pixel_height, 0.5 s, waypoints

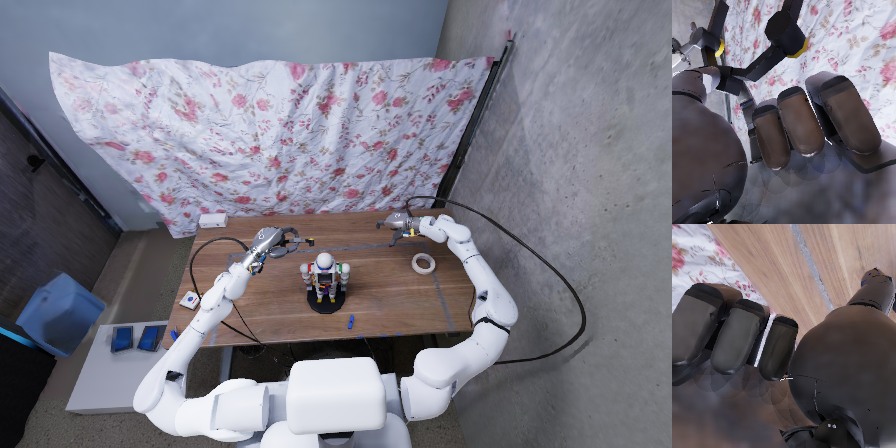R 232 1010 794, -10 98 15, 42 17 -89, 84, tips -56 -108 237, -59 -207 243, -20 -140 138, -1 -142 133, 16 -149 128. L -137 875 662, 63 68 38, -12 -40 91, 13, tips -80 151 210, -81 178 216, -43 152 124, -25 150 119, -8 162 111. Camera 1284, 1 76 65, 100 -1 0

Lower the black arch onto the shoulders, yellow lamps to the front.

R387236274500500500502t500499500i500501500 L316238427478511488487t500500500i500500500m500500500
